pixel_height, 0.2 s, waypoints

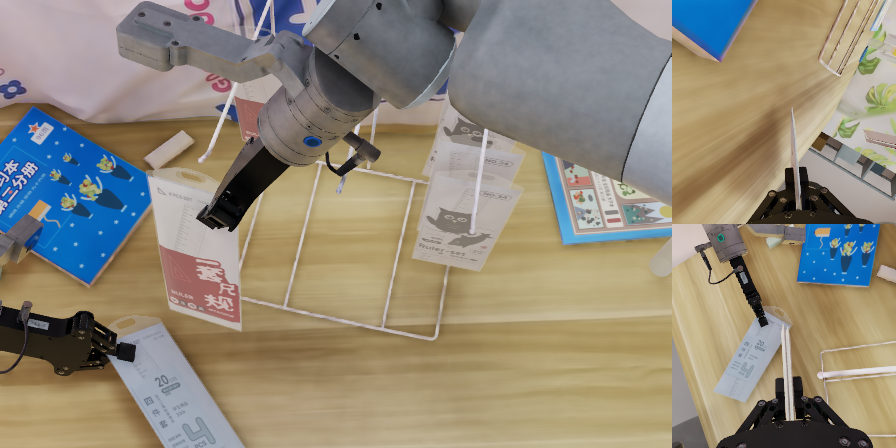R -107 609 278, -54 84 -8, 30 28 91, 7. L -234 828 202, 87 47 -10, 48 -81 35, 4. Camera 884, 0 92 40, 100 0 0

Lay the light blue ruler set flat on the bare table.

R216204274500500500493 L125355049498499500496
